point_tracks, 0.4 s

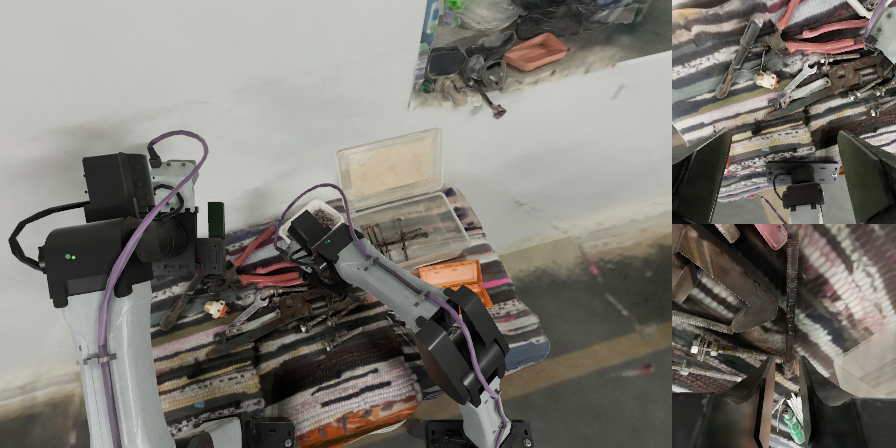R 17 142 856, -7 35 94, 48 -81 34, 20. L -227 51 611, 1 -5 100, 100 2 0, 87. Camera 875, -1 -44 -90
0: (348.9, 276.3, 0.743)
1: (339.3, 296.1, 0.849)
2: (347.8, 280.5, 0.862)
10: (156.5, 268.4, 0.491)
11: (225.9, 256.6, 0.611)
12: (158.4, 255.4, 0.611)

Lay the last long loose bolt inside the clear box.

0: (349.2, 275.1, 0.738)
1: (338.6, 293.0, 0.846)
2: (347.3, 277.5, 0.858)
10: (156.5, 268.5, 0.491)
11: (226.0, 256.6, 0.610)
12: (158.5, 255.4, 0.611)
